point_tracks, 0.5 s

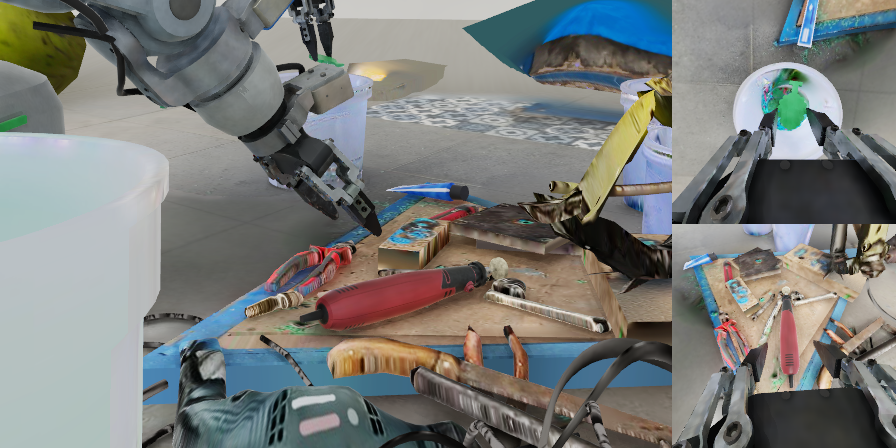R 16 -4 877, 54 60 59, 59 23 -77, 67. L -24 -281 1502, 21 97 15, -54 24 -80, 39. Camera 359, 0 -96 -29
0: (281.4, 138.3, 0.806)
1: (326.4, 210.3, 0.910)
2: (381.6, 231.1, 0.843)
10: (305.5, -20.3, 1.484)
11: (311.3, 54.8, 1.478)
12: (331.3, 51.5, 1.526)

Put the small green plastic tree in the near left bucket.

0: (281.9, 138.2, 0.805)
1: (326.9, 210.2, 0.910)
2: (382.7, 231.1, 0.842)
10: (302.3, 13.2, 1.509)
11: (314.7, 85.8, 1.518)
12: (321.4, 84.4, 1.534)
